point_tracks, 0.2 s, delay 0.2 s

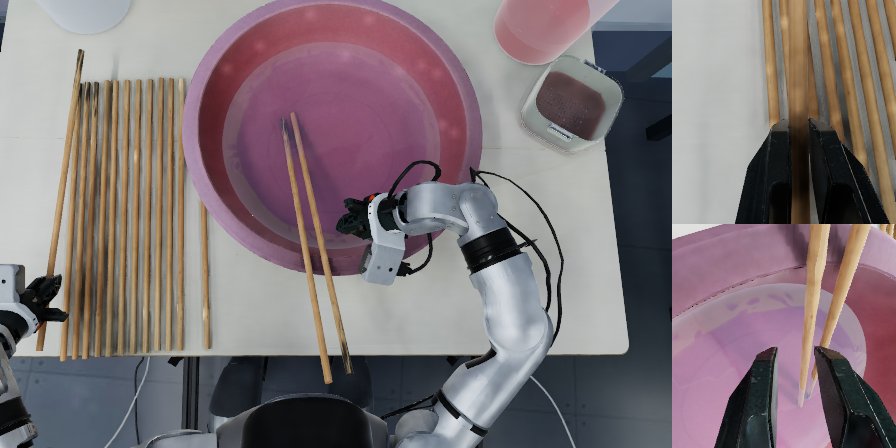R 17 7 708, -55 18 82, -83 -19 -52, 20. L -455 89 758, 5 -50 87, 100 1 -5, 10. Camera 859, 7 -21 -97
0: (400.4, 212.6, 0.610)
1: (358.5, 231.0, 0.719)
2: (336.4, 225.9, 0.698)
10: (3.4, 331.4, 0.654)
11: (61.7, 279.7, 0.757)
12: (43.9, 279.4, 0.759)

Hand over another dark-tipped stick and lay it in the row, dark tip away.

0: (397.9, 213.8, 0.608)
1: (354.1, 232.5, 0.714)
2: (332.6, 227.8, 0.693)
10: (-4.3, 346.0, 0.665)
11: (42.3, 294.6, 0.771)
12: (29.6, 295.7, 0.770)
